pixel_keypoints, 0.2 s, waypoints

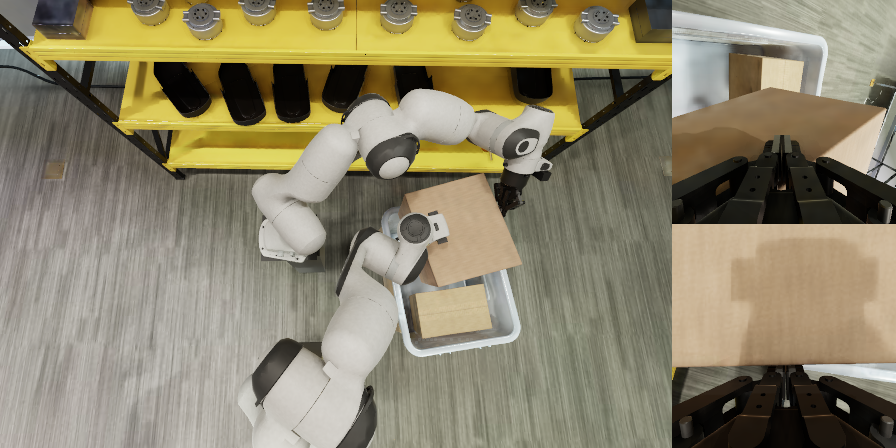R 250 44 1094, 21 10 97, 28 95 -16, 1. L 532 -39 1099, -4 82 58, 21 57 -79, 1. Camera 1648, 0 -23 -97

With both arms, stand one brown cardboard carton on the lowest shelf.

R579524462579521465580526467 L654420496648475490646472484
